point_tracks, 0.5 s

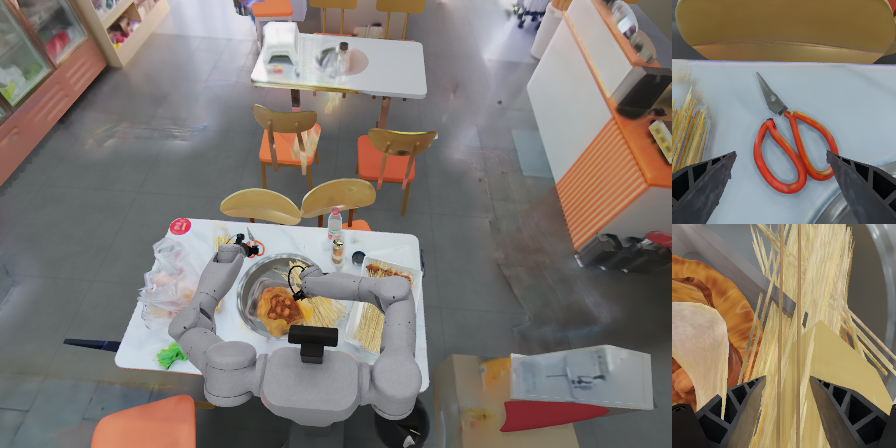R -120 295 1464, -17 37 92, 86 -41 32, 33. L -394 106 1545, 0 -9 100, 100 5 0, 72. Camera 1407, 3 -57 -82
0: (310.3, 288.6, 1.354)
1: (301.9, 297.2, 1.455)
2: (313.1, 291.3, 1.472)
10: (239.7, 252.8, 1.426)
11: (257.5, 248.5, 1.546)
12: (236.8, 247.5, 1.545)

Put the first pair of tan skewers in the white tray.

0: (310.6, 289.6, 1.360)
1: (305.7, 296.3, 1.467)
2: (309.8, 294.0, 1.473)
10: (239.7, 252.7, 1.426)
11: (257.5, 248.5, 1.546)
12: (236.7, 247.4, 1.545)
